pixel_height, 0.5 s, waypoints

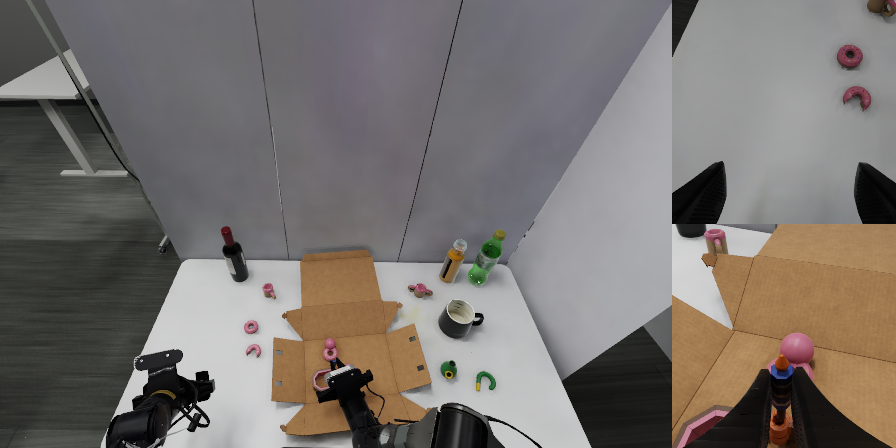R 5 868 340, -34 36 87, 93 -1 37, 10. L -314 729 249, -13 80 59, 98 0 21, 72. Camera 945, 1 71 71, 100 -1 0

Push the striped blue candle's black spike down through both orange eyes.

R335367065500500500494 L186381216500500500499
